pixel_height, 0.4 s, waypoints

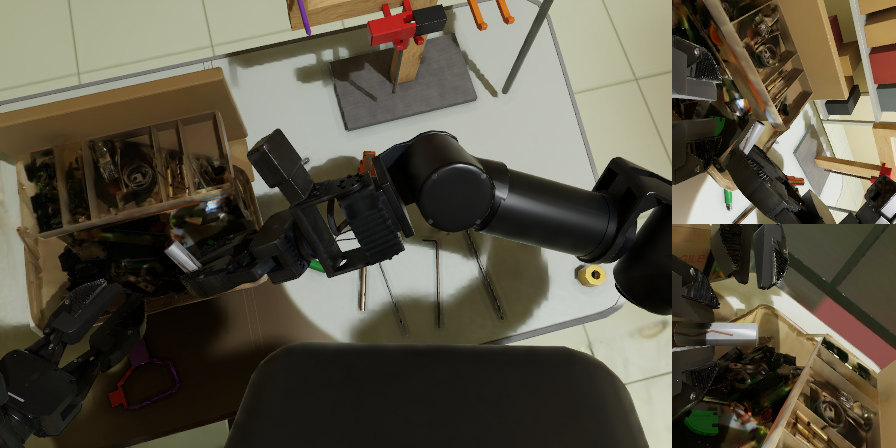R -178 653 94, -87 46 -16, 23 67 70, 21. L -259 616 55, 35 55 76, 91 -1 -41, 18. Camera 780, 0 97 23, 100 0 0

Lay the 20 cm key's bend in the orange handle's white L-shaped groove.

R175264120509492490479 L105325147504502499501
